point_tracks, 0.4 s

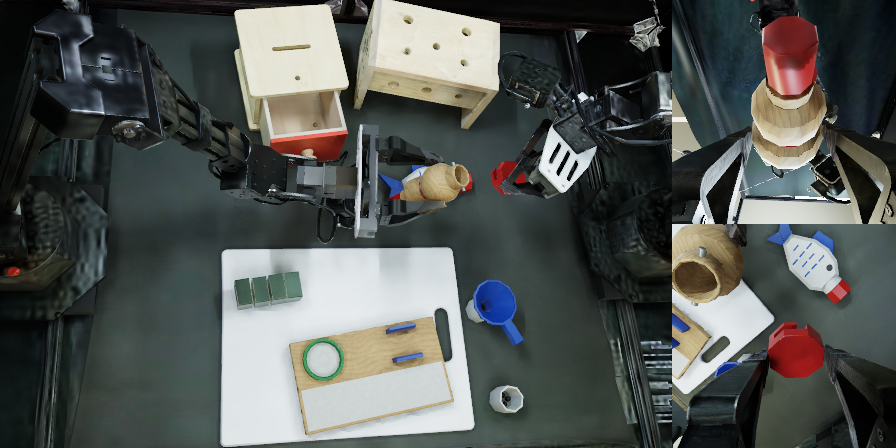R 238 -67 791, -46 26 85, 54 -68 50, 42. L 135 -54 784, 100 5 6, 2 -95 32, 52. Camera 863, 17 -32 -93
0: (587.8, 139.5, 0.689)
1: (504.9, 189.0, 0.775)
2: (522.7, 159.7, 0.806)
10: (347.6, 178.6, 0.777)
11: (436.8, 158.6, 0.796)
12: (438.5, 208.6, 0.773)

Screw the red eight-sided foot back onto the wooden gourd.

0: (599.8, 123.1, 0.638)
1: (504.4, 171.0, 0.720)
2: (520.9, 150.6, 0.748)
10: (347.4, 178.6, 0.777)
11: (436.9, 162.8, 0.794)
12: (438.2, 204.3, 0.775)
